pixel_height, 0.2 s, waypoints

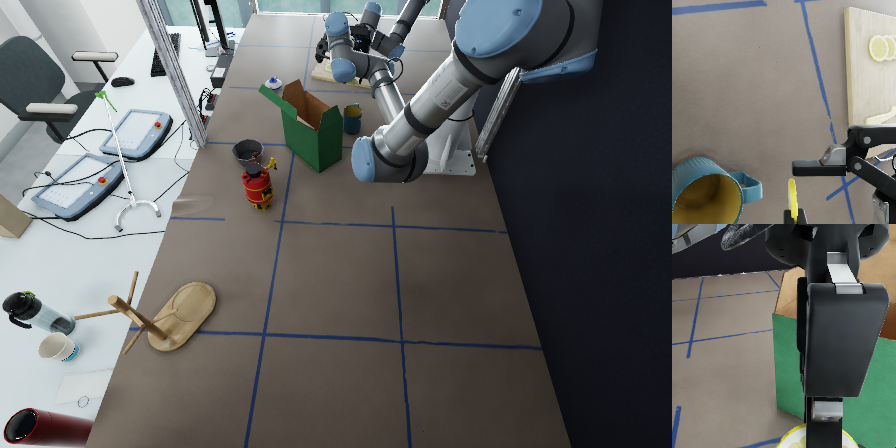R 68 799 1270, -29 50 -82, -94 0 34, 74. L 60 782 1258, 17 87 46, 30 -49 82, 4. Camera 1008, 1 82 57, 100 -1 0

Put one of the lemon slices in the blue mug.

R351080209500500500501 L349077228501500500496
